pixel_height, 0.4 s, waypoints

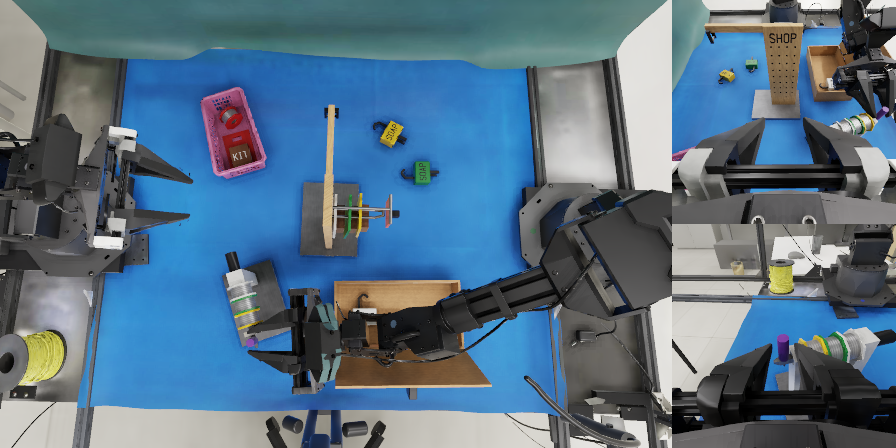R -118 636 -64, -98 20 -6, -6 1 100, 24. L -208 521 137, 90 44 -3, -3 0 -100, 42. Camera 771, 1 98 19, 100 -1 0

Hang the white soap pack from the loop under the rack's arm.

R253350174495500499528 L180197249500500500499
